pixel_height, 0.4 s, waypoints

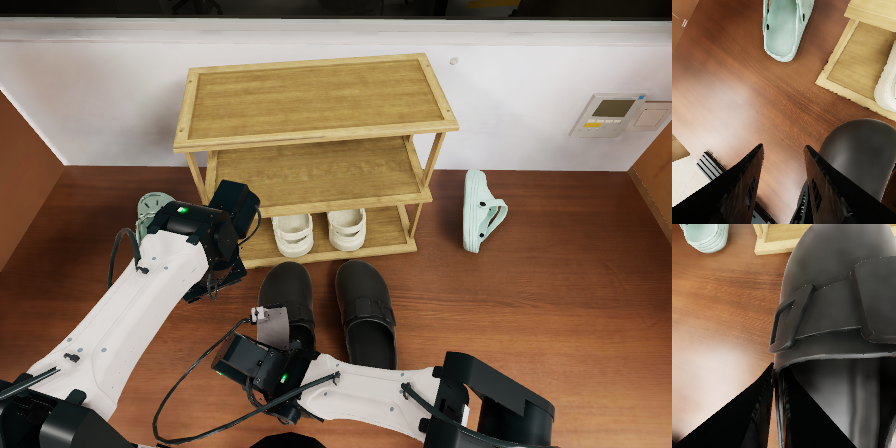R -134 719 233, -30 80 52, 95 21 24, 9. L -232 597 317, -39 89 23, 80 20 56, 42. Camera 786, 0 80 59, 100 0 0

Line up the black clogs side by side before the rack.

R270354051498502497491 L204281189501500501501
